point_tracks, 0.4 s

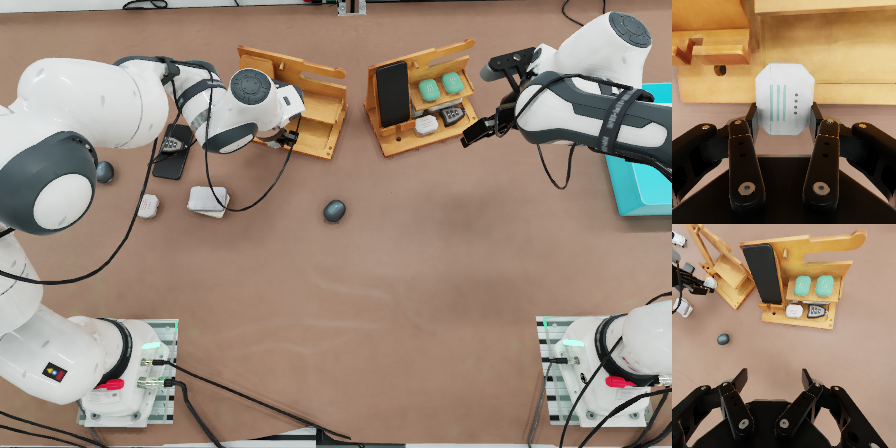R 302 -181 926, -29 23 93, 88 -33 36, 88. L -159 -215 1122, -2 8 100, 96 29 -1, 46. Camera 1045, -3 -32 -95
0: (517.6, 111.7, 0.814)
1: (459.3, 145.0, 0.906)
2: (498.3, 131.8, 0.945)
10: (267.5, 125.8, 1.002)
11: (286.2, 143.9, 1.122)
12: (261.5, 136.3, 1.122)

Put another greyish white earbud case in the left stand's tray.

0: (517.9, 112.1, 0.814)
1: (459.6, 145.4, 0.907)
2: (498.5, 132.2, 0.945)
10: (270.9, 122.2, 1.009)
11: (280.9, 137.0, 1.129)
12: (271.0, 133.8, 1.129)
